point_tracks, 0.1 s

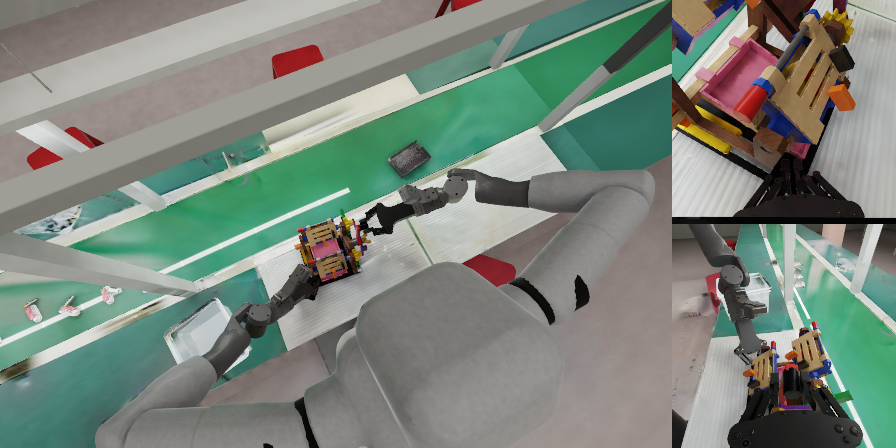R 81 6 820, -92 37 15, -32 -91 27, 23. L -65 189 979, 57 -27 78, 75 55 -36, 5. Camera 1014, 0 -29 -96
0: (406.1, 209.9, 0.802)
1: (367.7, 233.1, 0.815)
2: (362.4, 219.0, 0.826)
10: (291.9, 297.7, 0.886)
11: (319.3, 283.2, 0.975)
12: (313.8, 278.6, 0.984)

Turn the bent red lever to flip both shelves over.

0: (407.0, 212.5, 0.801)
1: (368.7, 235.9, 0.813)
2: (363.4, 222.2, 0.825)
10: (291.2, 299.0, 0.889)
11: (318.4, 285.0, 0.979)
12: (312.8, 280.3, 0.989)
